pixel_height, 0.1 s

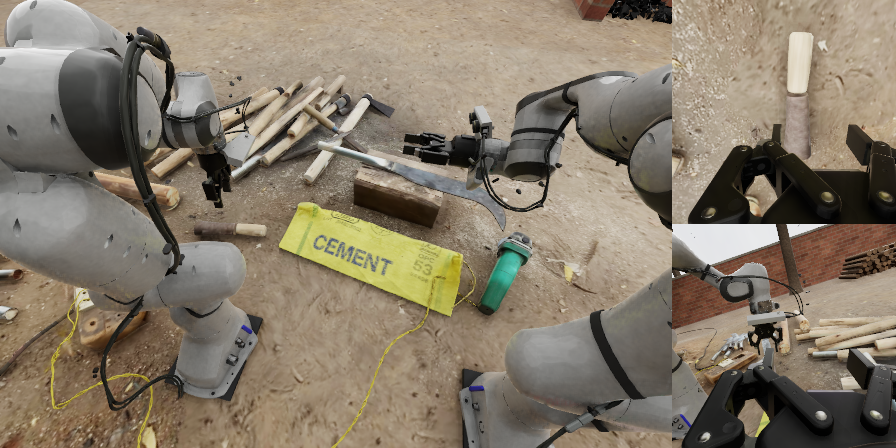R 179 515 630, -97 0 23, 22 31 92, 80. L -324 695 599, -2 98 -19, -6 -19 -98, 71. Camera 844, 1 81 59, 100 -1 0

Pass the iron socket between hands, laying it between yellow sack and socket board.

done
